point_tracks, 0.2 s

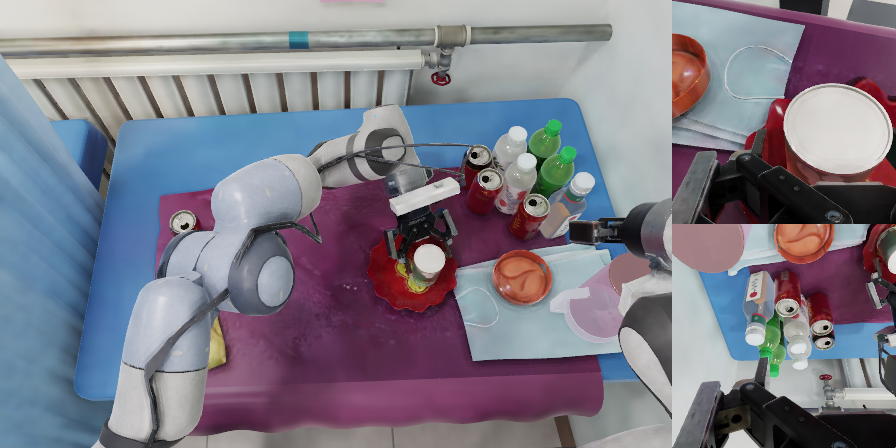R 403 5 818, 0 -4 100, -100 4 0, 88. L 199 88 1161, 32 93 19, -93 35 -15, 88. Camera 1142, -2 -45 -89
0: (651.9, 231.8, 0.698)
1: (641.4, 225.7, 0.818)
2: (569.4, 228.8, 0.818)
10: (413.1, 212.8, 1.138)
11: (406.6, 274.7, 1.153)
12: (452.4, 256.4, 1.169)

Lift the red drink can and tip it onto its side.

0: (651.9, 231.9, 0.698)
1: (641.4, 225.8, 0.818)
2: (569.4, 228.9, 0.818)
10: (407.0, 190.7, 1.116)
11: (400.3, 254.1, 1.130)
12: (447.1, 236.0, 1.146)
